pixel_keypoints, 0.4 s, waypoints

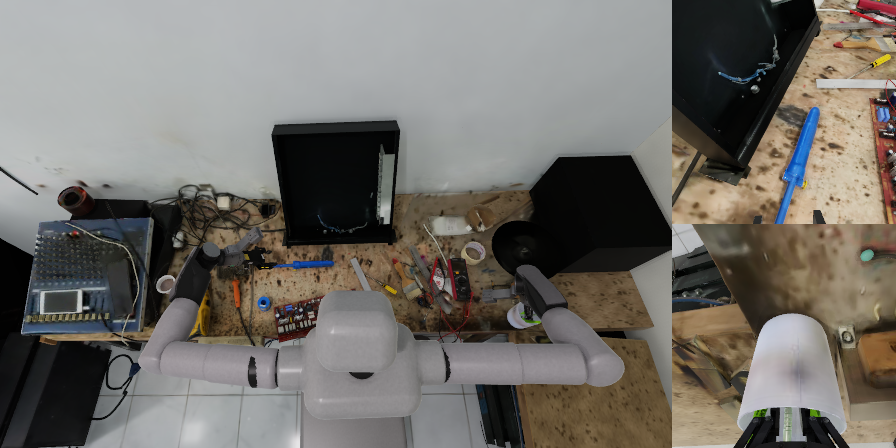R 694 321 1251, 43 54 72, 28 -84 46, 17. L -249 130 1326, 64 9 76, 43 78 -45, 49. Camera 1345, -2 -49 -87

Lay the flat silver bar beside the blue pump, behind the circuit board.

R691613495693637497693627493 L409550500439564498432538502
